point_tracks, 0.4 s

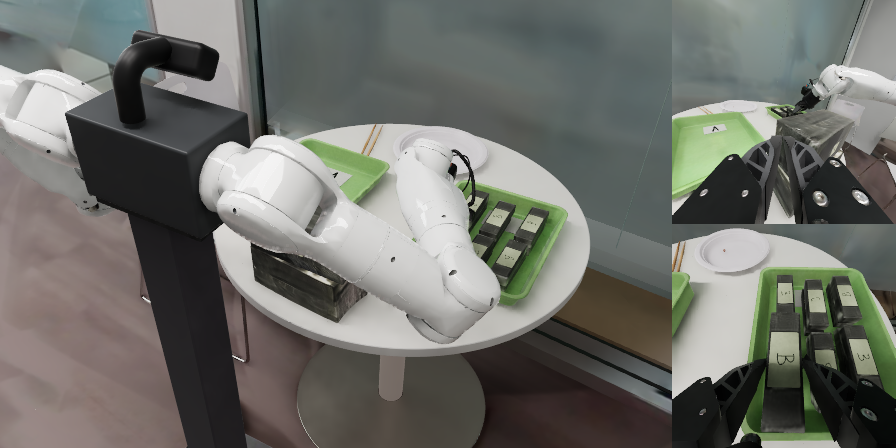R 237 -4 1364, 30 36 88, 86 30 -41, 41. L -209 -78 1272, 95 -4 32, 30 45 -84, 0. Camera 922, -1 -80 -60
0: (437.5, 200.3, 1.258)
1: (433.0, 217.9, 1.376)
2: (459.5, 226.5, 1.351)
10: (170.7, 186.2, 1.234)
11: (233.1, 187.1, 1.263)
12: (231.4, 183.1, 1.280)

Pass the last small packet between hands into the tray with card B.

0: (439.2, 208.7, 1.277)
1: (438.2, 226.3, 1.393)
2: (457.6, 232.8, 1.374)
10: (170.4, 186.3, 1.233)
11: (232.8, 187.3, 1.263)
12: (231.2, 183.4, 1.280)
